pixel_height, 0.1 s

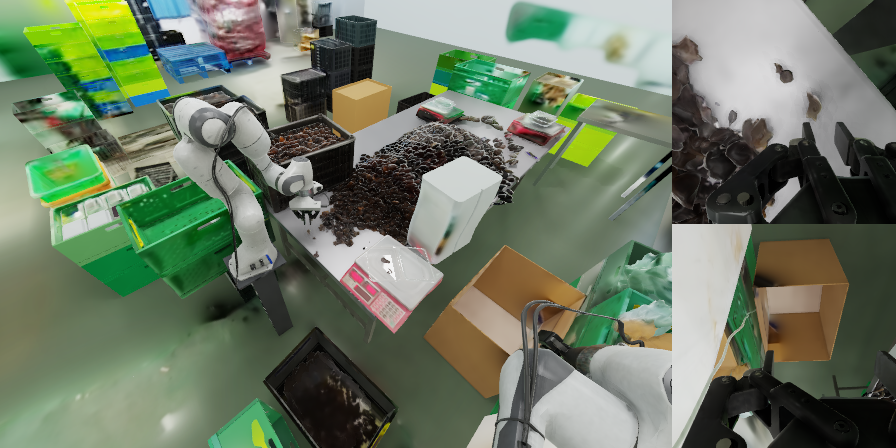R 491 595 138, 37 88 31, -60 -2 80, 87. L -146 923 853, 1 99 -13, -100 1 4, 25. Camera 994, 0 74 67, 100 0 0

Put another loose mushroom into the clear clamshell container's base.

R566363399500500500501 L308228040500499501501
